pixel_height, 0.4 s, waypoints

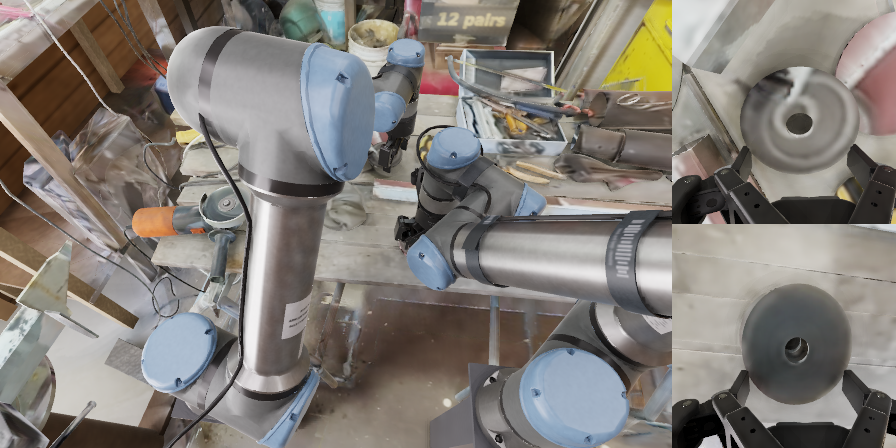R 163 730 414, 0 100 0, 100 0 -2, 86. L 117 737 684, 0 100 0, 53 0 85, 87. Camera 765, -5 83 55, 100 6 0

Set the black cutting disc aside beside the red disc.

R460239069500512500490 L398156063500500500491
